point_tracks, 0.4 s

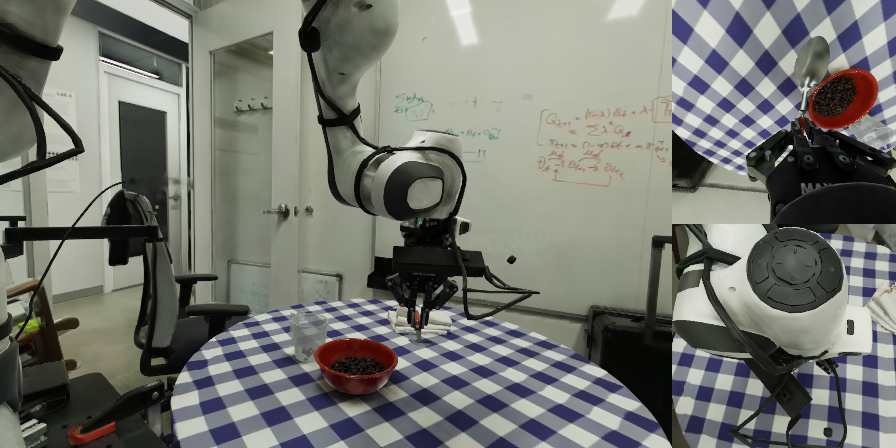R 154 182 660, -2 95 31, -99 -7 13, 14. Camera 374, 2 -100 -9
0: (423.6, 262.1, 0.623)
1: (426.6, 321.1, 0.658)
2: (408.1, 319.2, 0.663)

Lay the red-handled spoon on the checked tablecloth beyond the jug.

0: (399.3, 252.2, 0.691)
1: (398.3, 306.2, 0.726)
2: (388.6, 305.1, 0.729)
